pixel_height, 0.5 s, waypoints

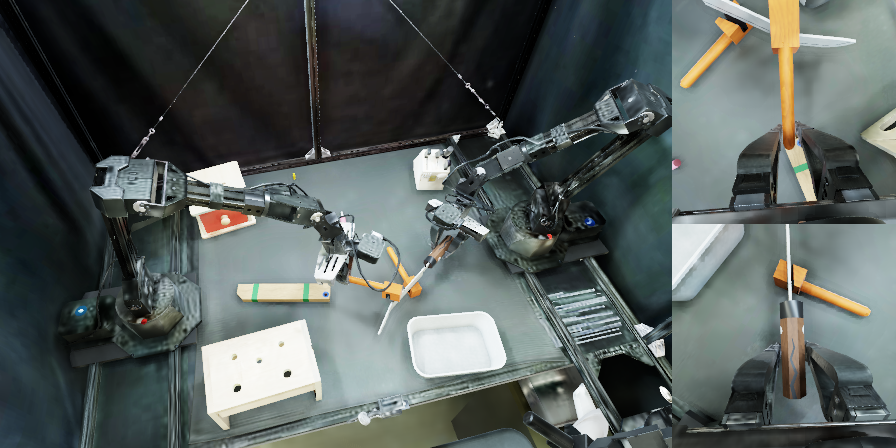R 249 846 568, -34 84 -41, -73 3 68, 24. L 17 819 480, 32 94 -13, -33 -2 -94, 14. Camera 905, -1 79 61, 100 1 0

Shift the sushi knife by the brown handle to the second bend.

R438250065500501502483 L349275096500499498486
